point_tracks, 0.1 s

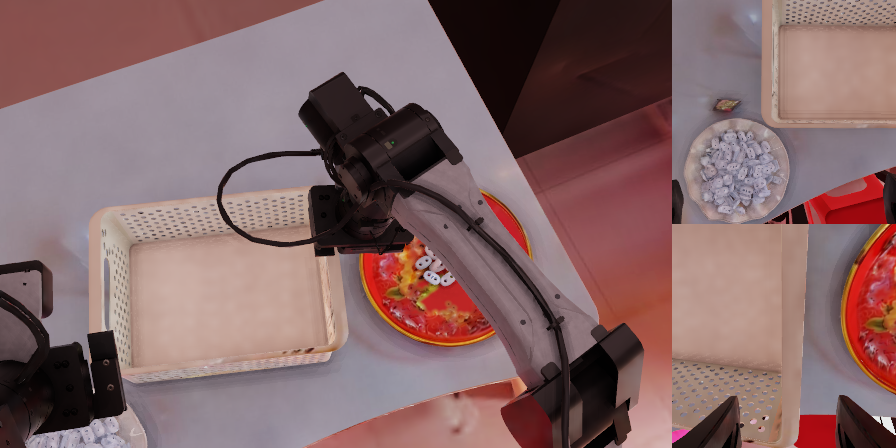R 8 21 866, -22 36 91, 97 -4 25, 48. L -248 123 680, -5 -10 99, 99 -15 4, 98. Camera 1000, 0 -36 -93
0: (370.7, 201.3, 0.758)
1: (313.2, 244.5, 0.858)
2: (371.7, 241.7, 0.875)
10: (0.9, 410.5, 0.561)
11: (120.0, 353.9, 0.683)
12: (-15.3, 374.6, 0.678)

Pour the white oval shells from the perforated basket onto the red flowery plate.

done
